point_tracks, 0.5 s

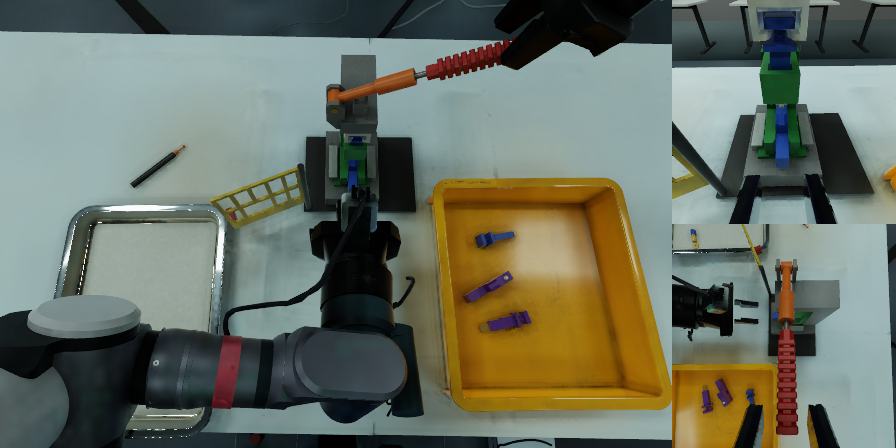R 163 -171 334, -41 27 87, 0 -95 30, 31. L 27 -21 545, 1 -78 63, 100 1 0, 31. Camera 612, 1 -29 -96
0: (675.8, -102.3, 0.230)
1: (519.4, 58.6, 0.327)
2: (511.3, 13.6, 0.342)
10: (356.5, 280.9, 0.470)
11: (371.4, 210.0, 0.545)
12: (337.0, 209.6, 0.545)

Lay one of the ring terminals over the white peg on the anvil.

0: (689.5, -113.4, 0.224)
1: (526.2, 54.1, 0.321)
2: (517.6, 7.3, 0.337)
10: (356.4, 280.8, 0.470)
11: (371.8, 210.0, 0.545)
12: (336.6, 209.5, 0.545)
